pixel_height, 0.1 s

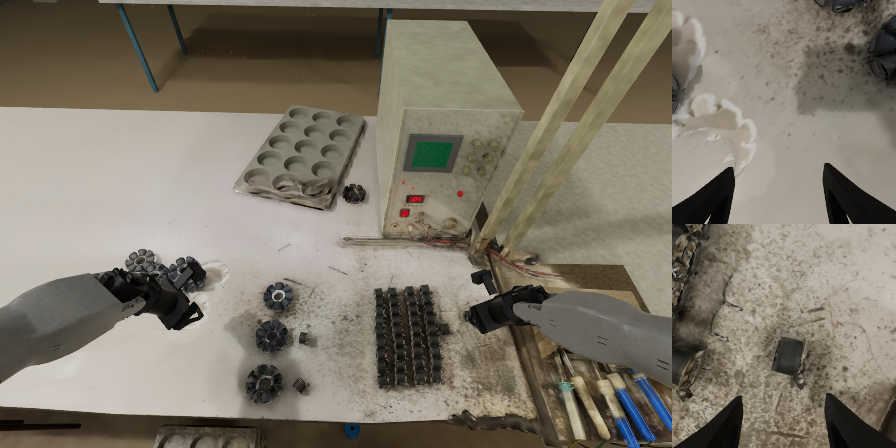R 379 815 377, -12 94 32, 94 0 34, 51. L -349 755 366, 25 93 28, 74 0 -68, 55. Base. Camera 861, 0 76 65, 100 0 0

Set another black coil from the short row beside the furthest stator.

R480316044500501500501 L192309106500500500501 B500500500
